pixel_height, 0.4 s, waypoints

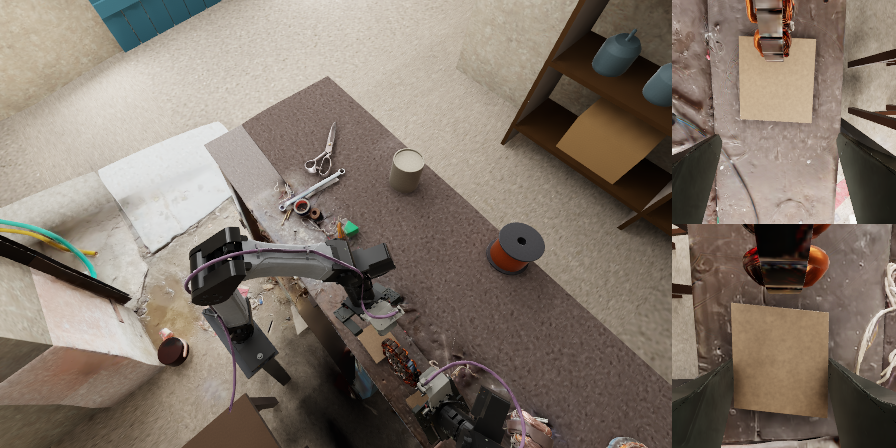R 224 958 51, -39 77 52, 80 0 60, 67. L 83 882 243, 40 77 -50, -80 2 -60, 86. Camera 972, 0 86 51, 100 0 0

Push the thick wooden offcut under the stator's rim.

R426402013499500500490 L368310120501503493501
